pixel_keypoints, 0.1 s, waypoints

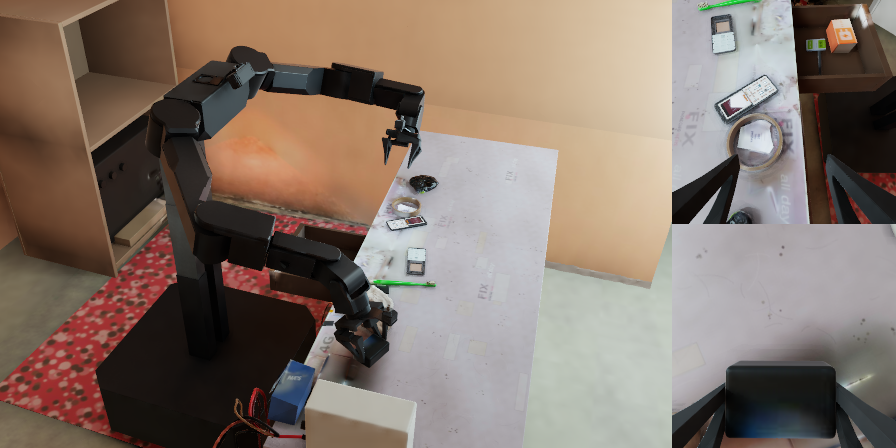R 78 274 1546, 33 90 29, -65 43 -62, 73. L 185 -184 2104, -24 96 -16, -94 -19 28, 68. Camera 1167, 0 -83 -56

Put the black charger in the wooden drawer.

R503581529528634528519655541 L570353500546405500576413499
